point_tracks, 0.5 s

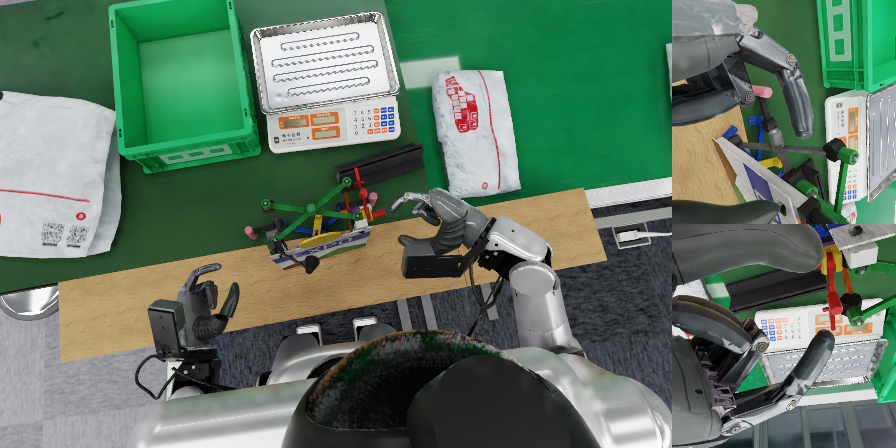R 107 -1 700, -67 24 71, -27 -96 7, 40, tips 70 131 113, 69 151 133, 26 100 80, 23 99 84, 8 124 87. L -194 93 720, 69 -70 16, 70 60 -40, 40, tips 42 -127 121, 24 -143 148, -11 -109 87, -17 -111 85, -26 -133 88. Camera 1008, 0 -22 -98
0: (461.7, 203.9, 0.615)
1: (404.2, 240.1, 0.698)
2: (394.3, 206.3, 0.702)
3: (0.070, 0.131, 0.113)
4: (0.069, 0.151, 0.133)
5: (0.026, 0.100, 0.080)
6: (0.023, 0.099, 0.084)
7: (0.008, 0.124, 0.087)
10: (172.5, 328.2, 0.700)
11: (234.9, 288.4, 0.708)
12: (214.6, 266.2, 0.732)
13: (0.042, -0.127, 0.121)
14: (0.024, -0.143, 0.148)
15: (-0.011, -0.109, 0.087)
16: (-0.017, -0.111, 0.085)
17: (-0.026, -0.133, 0.088)

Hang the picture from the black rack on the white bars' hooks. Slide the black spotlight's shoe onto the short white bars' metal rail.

done
